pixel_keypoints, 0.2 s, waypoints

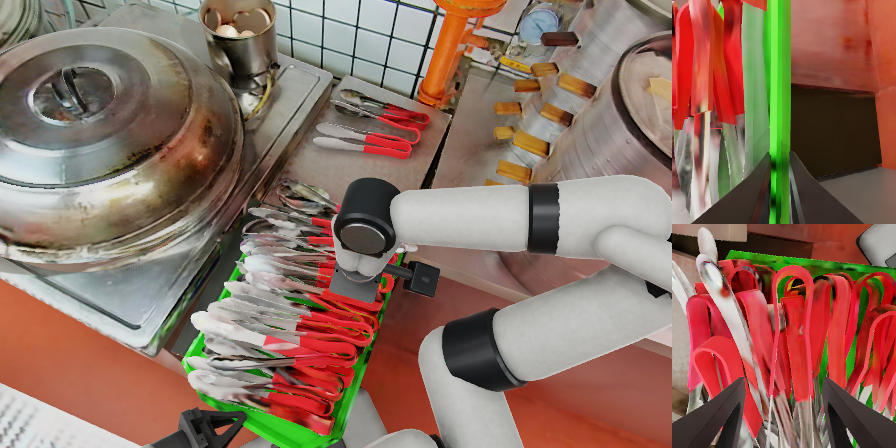R 39 71 669, 5 19 98, -27 95 -17, 49. L -162 327 692, 74 -16 66, -28 81 52, 10. Base. Camera 764, 7 -49 -87

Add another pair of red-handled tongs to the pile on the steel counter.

R523555497529534498517600497 L332848500402797496405787504 B500500500
